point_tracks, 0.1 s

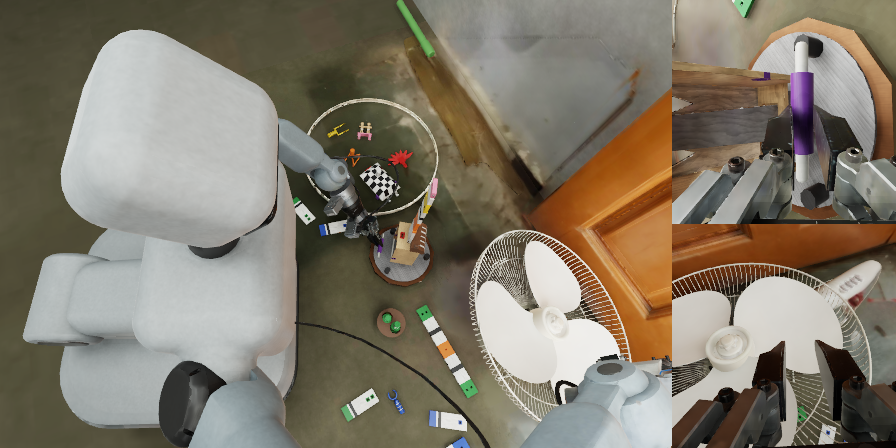R 509 276 683, 57 21 80, 19 91 -37, 21. L 144 68 1259, 54 73 42, -70 11 71, 13. Camera 1290, 0 -38 -93
0: (622.6, 386.9, 0.587)
1: (615.2, 366.4, 0.690)
2: (625.7, 390.6, 0.675)
10: (360.8, 218.0, 1.209)
11: (375.6, 245.0, 1.271)
12: (383.4, 244.3, 1.247)

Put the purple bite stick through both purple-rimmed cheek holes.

0: (622.6, 386.9, 0.587)
1: (615.3, 366.7, 0.690)
2: (625.6, 390.3, 0.675)
10: (366.1, 216.2, 1.206)
11: (382.7, 245.1, 1.254)
12: (387.0, 244.9, 1.238)
